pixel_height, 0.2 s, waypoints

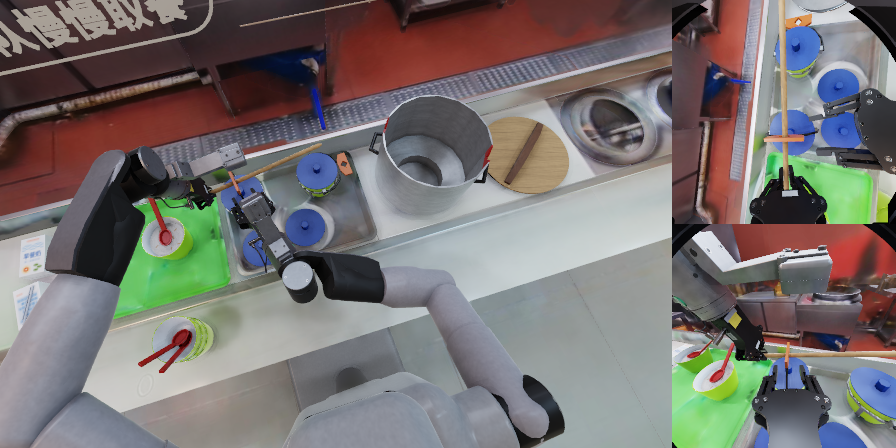R -212 679 307, -56 24 79, 83 8 56, 40. L -307 701 333, 6 94 33, 40 28 -87, 10. Camera 845, 0 94 34, 100 0 0

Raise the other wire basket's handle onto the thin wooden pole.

R261189178480518544499 L210193144500500500490
